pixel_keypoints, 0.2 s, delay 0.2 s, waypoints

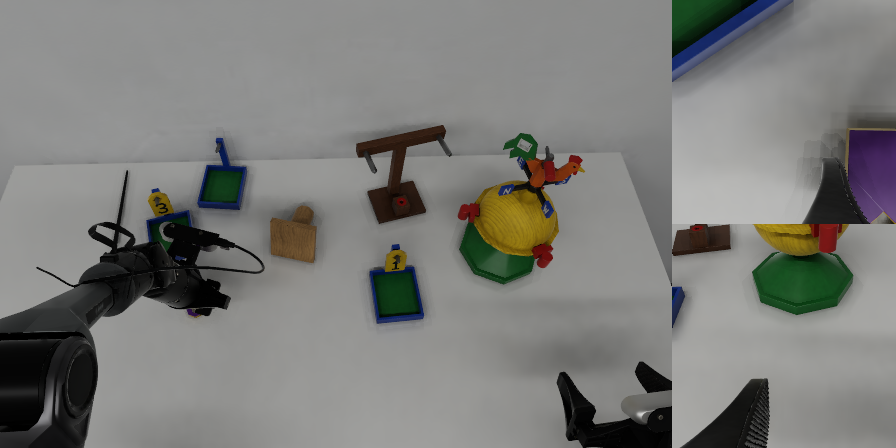R 341 196 642, -14 -54 83, 99 -9 10, 100. L -223 117 824, 9 29 95, 95 26 -16, 44. Camera 782, 0 -52 -86

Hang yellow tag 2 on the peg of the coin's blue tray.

R831858500724738500808721499 L336589503384616502346599503
